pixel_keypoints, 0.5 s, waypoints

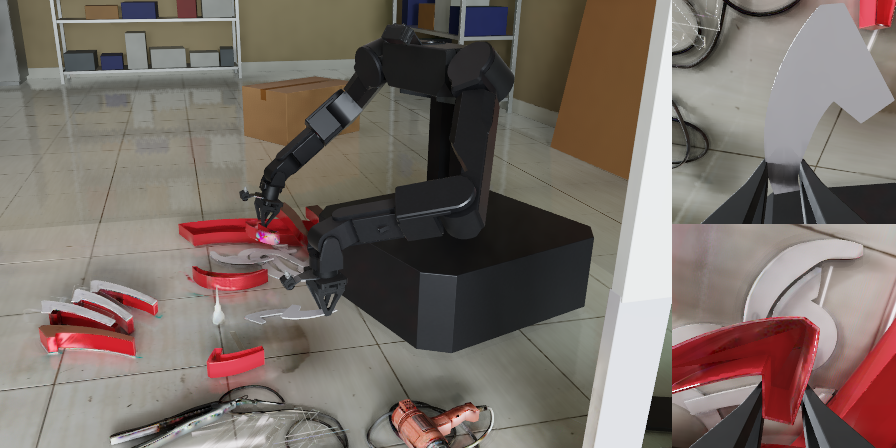R -245 -4 2242, -26 93 24, -47 -34 81, 27. L -24 193 1529, 1 93 36, -44 -32 84, 24. Base. Camera 892, 0 -94 -34

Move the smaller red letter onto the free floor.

R439477423433534426429531416 L489554500488623494492629507
